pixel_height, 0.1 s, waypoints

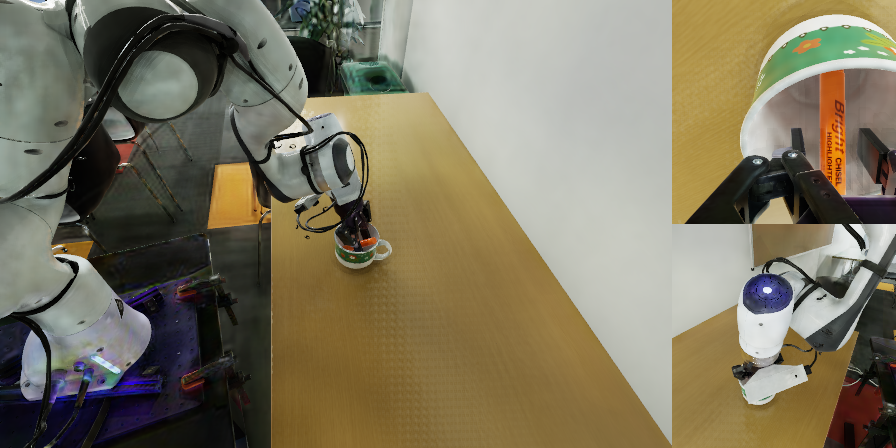R 77 688 600, 32 92 -21, 48 2 87, 41. Camera 761, 1 72 70, 100 -1 0

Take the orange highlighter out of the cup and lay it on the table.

R362242073503499500501
